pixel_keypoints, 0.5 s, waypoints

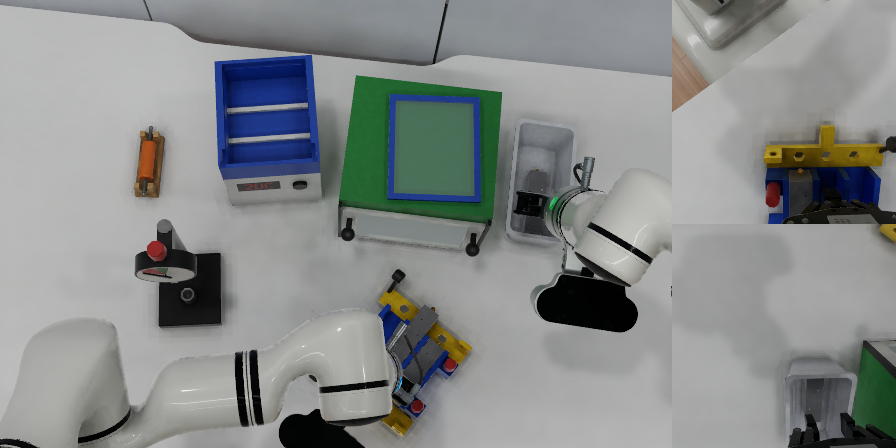R 247 -23 987, 6 -9 99, -99 -13 5, 27. L 57 172 983, 14 16 98, -78 -59 21, 0. Camera 1025, 0 -32 -95

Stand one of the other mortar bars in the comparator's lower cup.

R731482500727474500692466500 L560679503566637503595671498
